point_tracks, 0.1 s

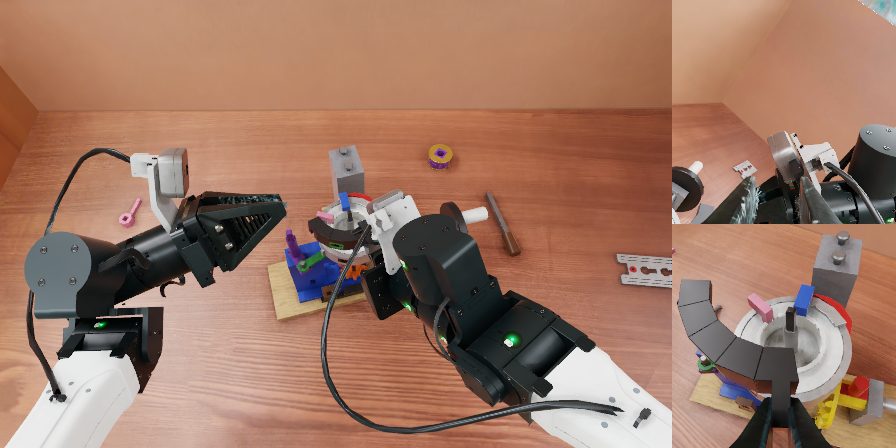R 49 33 580, -39 -31 86, 87 -43 24, 7. L -69 -17 470, 92 -40 2, 18 38 -91, 20. Camera 754, -6 -49 -87
0: (427.4, 291.2, 0.476)
1: (365.0, 254.7, 0.576)
2: (383.2, 245.2, 0.583)
10: (163.1, 253.8, 0.468)
11: (270.8, 214.3, 0.452)
12: (268.8, 200.8, 0.489)

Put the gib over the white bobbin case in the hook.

0: (425.6, 299.6, 0.493)
1: (370.9, 263.1, 0.597)
2: (383.8, 256.1, 0.601)
10: (162.2, 253.0, 0.466)
11: (270.3, 213.4, 0.449)
12: (268.2, 199.4, 0.487)
